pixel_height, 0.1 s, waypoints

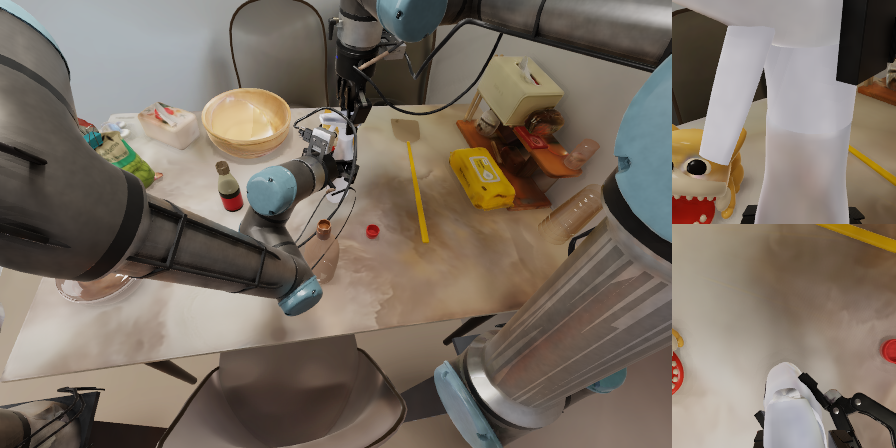R 59 416 566, 0 100 -1, 31 -1 -95, 36. L 60 522 570, 46 44 77, 86 0 -52, 47. Camera 661, 6 81 58, 100 -8 0

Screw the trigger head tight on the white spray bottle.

R348124244500500500464 L344158141500500499461
